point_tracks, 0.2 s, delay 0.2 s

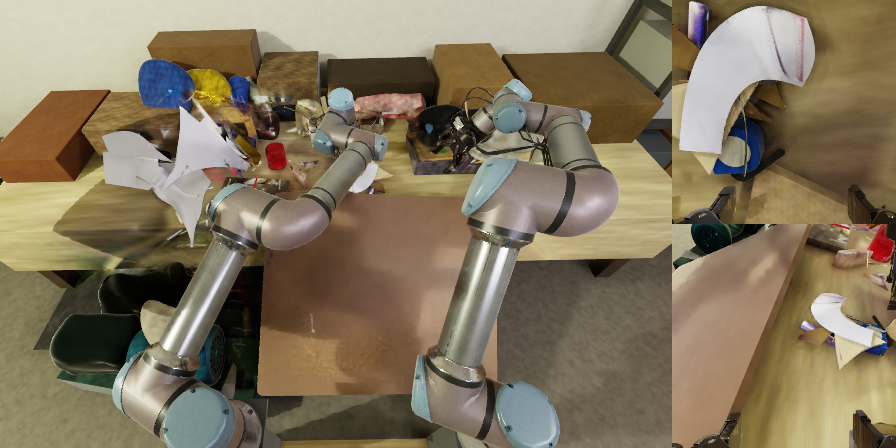R 349 -207 1136, -53 54 66, -23 -84 50, 88. L 55 -279 1299, 13 32 94, -99 -4 15, 88. Camera 922, -2 -63 -78
0: (466.7, 138.1, 1.057)
1: (445.1, 175.1, 1.109)
2: (432.9, 151.5, 1.163)
10: (347.1, 134.7, 1.187)
11: (336.6, 152.1, 1.308)
12: (364.1, 152.4, 1.291)

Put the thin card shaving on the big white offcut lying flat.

0: (466.6, 138.1, 1.058)
1: (445.1, 175.2, 1.110)
2: (432.9, 151.5, 1.163)
10: (361.3, 136.0, 1.186)
11: (350.4, 152.3, 1.309)
12: (378.1, 152.2, 1.290)
